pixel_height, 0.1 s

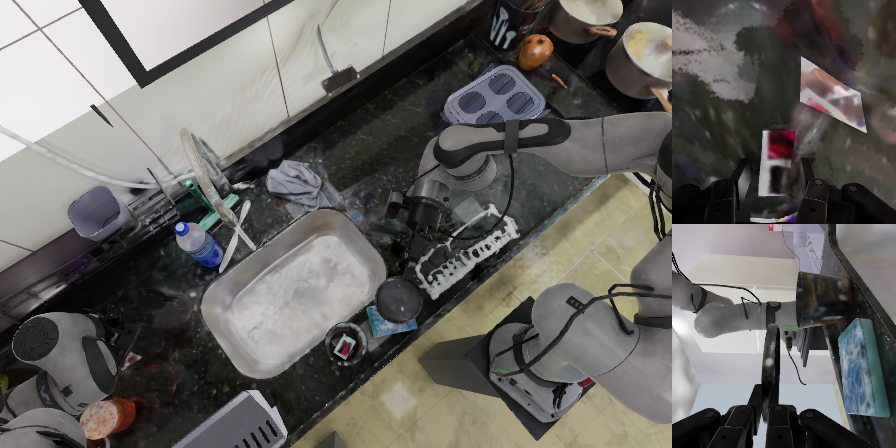R 163 902 182, -31 3 -95, 1 100 3, 10. L -544 1013 57, -18 98 7, -37 0 -93, 46. Camera 1027, 0 95 32, 100 0 0

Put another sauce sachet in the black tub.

R408275125500500500491 L111334013501500501501
